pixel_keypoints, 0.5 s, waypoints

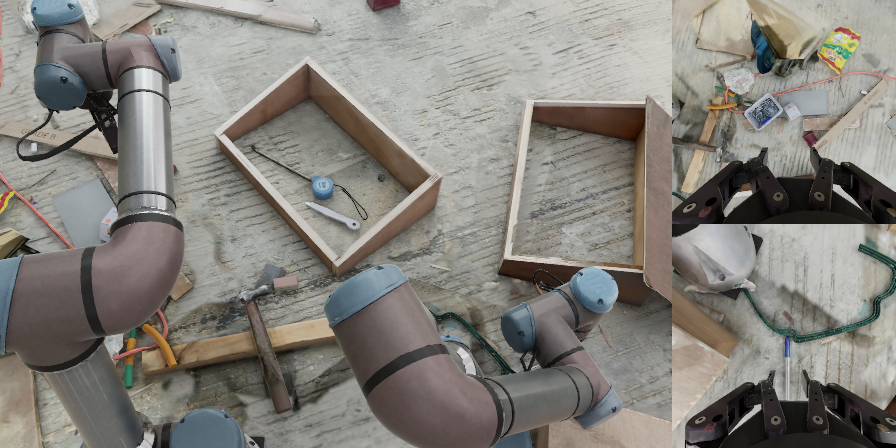R 427 278 1327, -1 56 83, -38 -77 51, 44. L -447 -173 1281, 0 55 83, -51 -72 48, 69. Camera 1305, 0 -56 -83

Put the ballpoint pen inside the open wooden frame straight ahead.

R719674522710726522695691519 L258306500269348501286394499
